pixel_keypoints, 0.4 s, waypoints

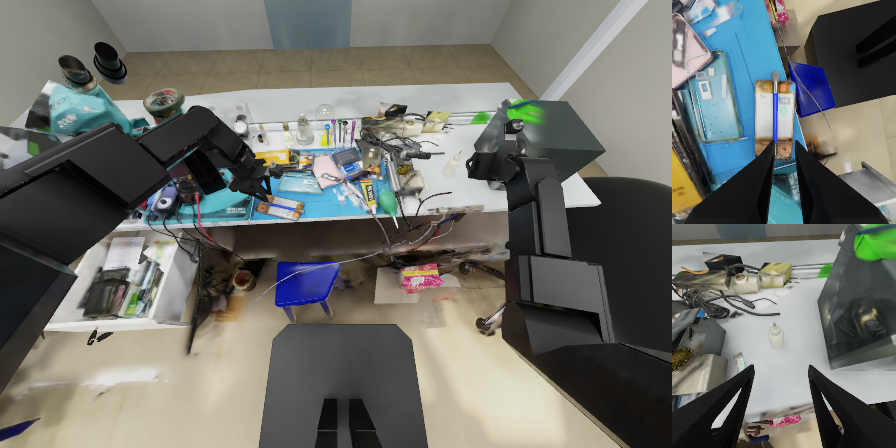R 408 -170 602, 6 -36 93, 100 5 -4, 61. L -200 -81 608, 30 54 79, -23 84 -49, 22. Base. Camera 574, 0 -50 -87

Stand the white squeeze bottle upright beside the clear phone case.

R657417596616410579647412580 L384414427413475435421453444 B500500502
